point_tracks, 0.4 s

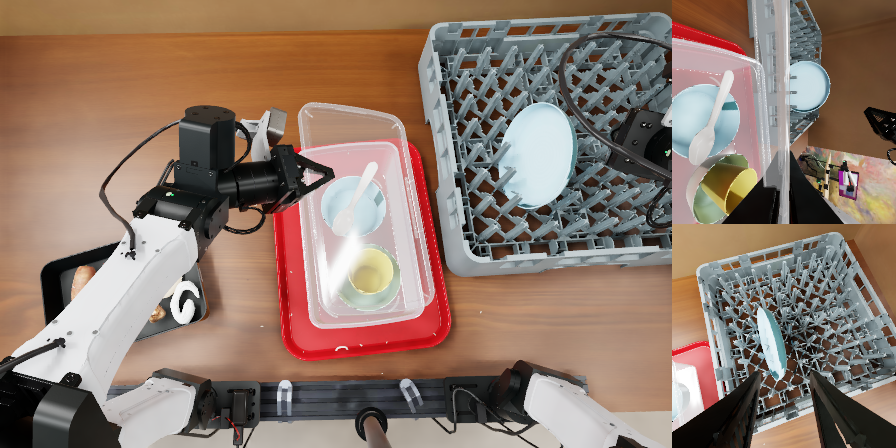R 369 -107 529, 16 -35 92, 97 25 -7, 42. L -16 -72 624, 85 -16 51, 45 -29 -84, 4. Camera 789, 0 -30 -95
0: (692.4, 157.8, 0.418)
1: (608.0, 131.9, 0.531)
2: (658.9, 143.5, 0.526)
10: (247.3, 184.0, 0.563)
11: (328.9, 171.7, 0.614)
12: (321.9, 177.9, 0.634)

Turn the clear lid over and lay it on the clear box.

0: (692.5, 157.8, 0.418)
1: (608.0, 131.9, 0.531)
2: (659.0, 143.7, 0.526)
10: (245.1, 188.5, 0.570)
11: (325.6, 177.4, 0.623)
12: (320.0, 182.9, 0.639)
